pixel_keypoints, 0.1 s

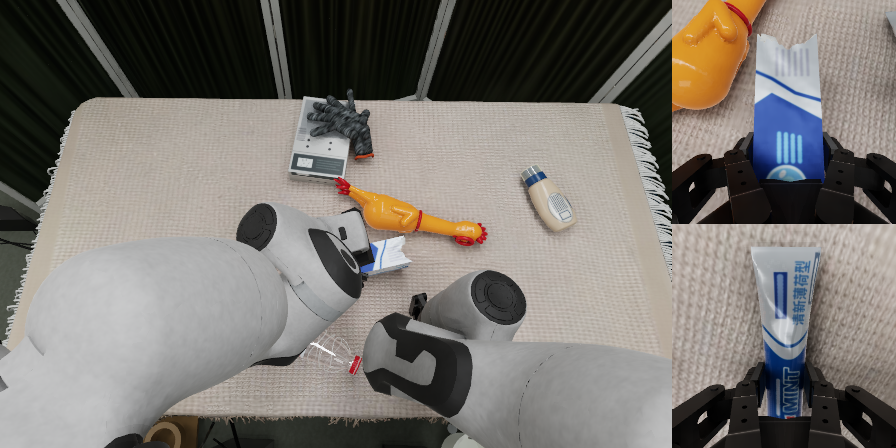R 159 216 796, -11 39 91, 28 89 -35, 33. L 42 74 817, 44 21 87, 23 91 -34, 52. Camera 844, 1 -37 -93

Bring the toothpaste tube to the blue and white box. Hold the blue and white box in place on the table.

R606629483582630485589667486 L445553456482588464481564449
